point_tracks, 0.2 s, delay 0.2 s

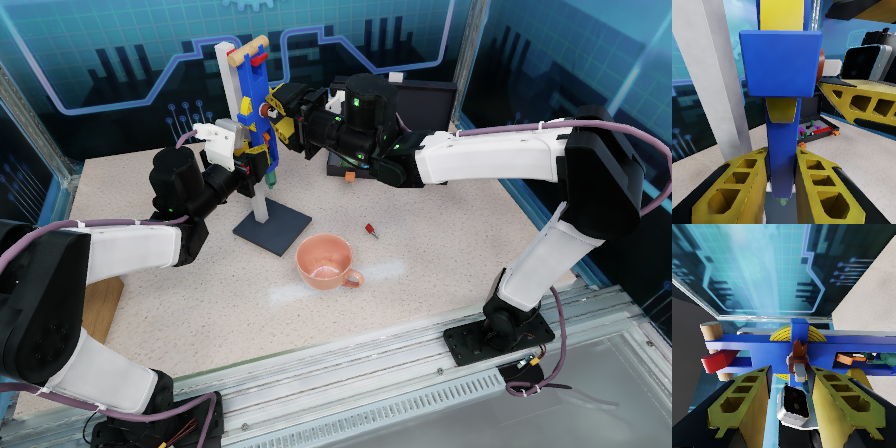R -104 -193 642, -85 -41 33, 1 62 78, 38. L -146 -141 704, 50 -66 56, 87 38 -32, 22. Camera 694, 0 -66 -75
0: (334.9, 132.8, 0.602)
1: (272.1, 94.2, 0.619)
2: (276.6, 123.6, 0.664)
10: (213.4, 187.3, 0.637)
11: (266.5, 151.6, 0.698)
12: (248.3, 144.5, 0.711)

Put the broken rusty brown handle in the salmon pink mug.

0: (332.1, 135.5, 0.610)
1: (270.8, 101.5, 0.633)
2: (274.4, 123.7, 0.668)
10: (213.5, 186.8, 0.636)
11: (262.6, 150.1, 0.701)
12: (254.1, 146.7, 0.708)
